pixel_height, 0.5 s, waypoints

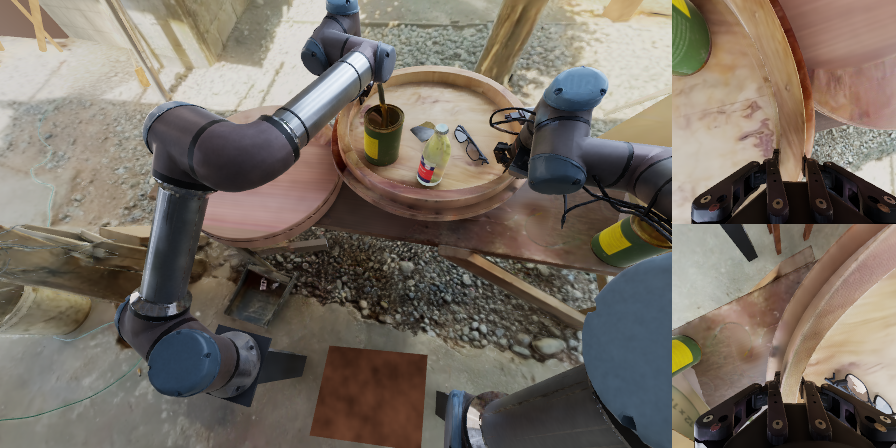R 411 610 458, 19 96 22, -80 2 60, 29. L 4 605 805, 8 98 17, -89 -1 46, 34. Camera 764, -10 88 47, 99 11 0

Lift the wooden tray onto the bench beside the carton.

R530188104502500499471 L375113113502500499466
